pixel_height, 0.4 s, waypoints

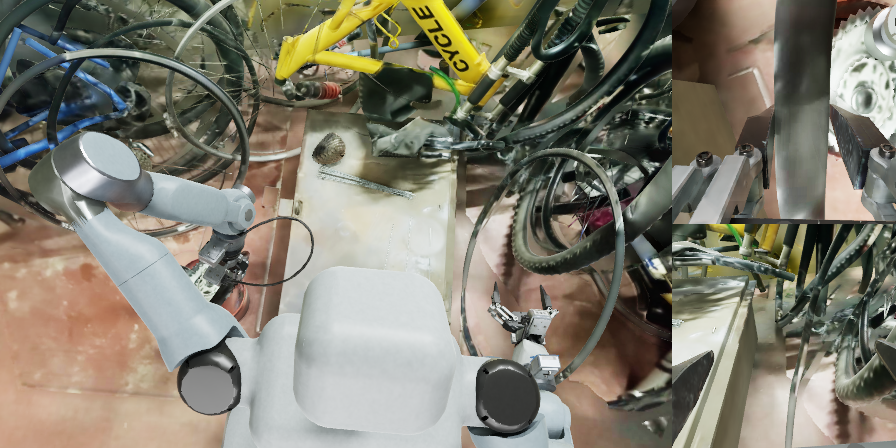R 428 1107 243, 8 31 95, 100 -1 -8, 101. L -259 1238 275, -16 94 -29, -89 -1 45, 35. Camera 1526, 1 94 33, 100 -1 0

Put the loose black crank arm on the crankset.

R518283419 L217289229498518499484
